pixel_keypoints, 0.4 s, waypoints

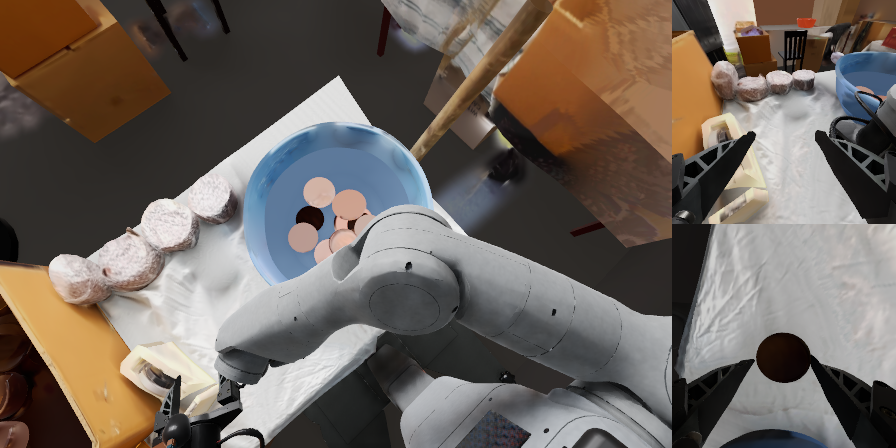R -116 262 764, 9 26 96, -91 -37 19, 82. L -263 283 611, -32 -56 76, 91 -39 10, 82. Camera 831, 0 -26 -97

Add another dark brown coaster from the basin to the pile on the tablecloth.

R431653266469666308420630303
